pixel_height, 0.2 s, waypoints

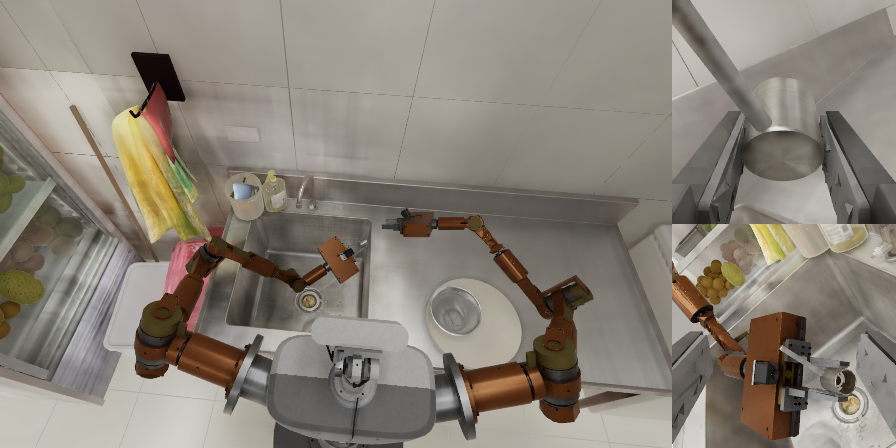R 199 1050 708, -93 33 19, 36 58 73, 51. L 120 1184 709, 82 -15 55, 56 41 -72, 23. Camera 1641, 2 83 56, 100 -2 0

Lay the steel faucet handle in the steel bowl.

R406228587493485500501 L374243484514513506477
